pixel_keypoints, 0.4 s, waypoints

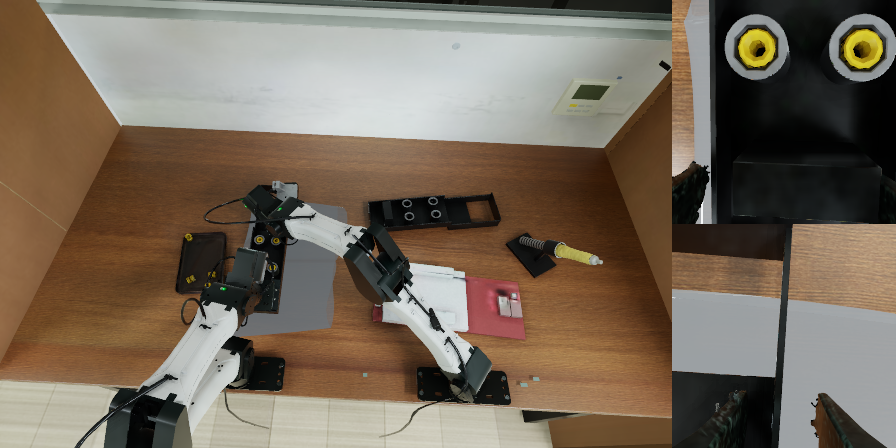R -126 -22 1053, 3 -14 99, 100 -1 -3, 33. L -195 162 919, -4 8 100, 100 8 3, 78. Camera 925, 2 -52 -85

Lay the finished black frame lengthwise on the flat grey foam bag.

R447499507444491506466493506 L412605500443600497406597502
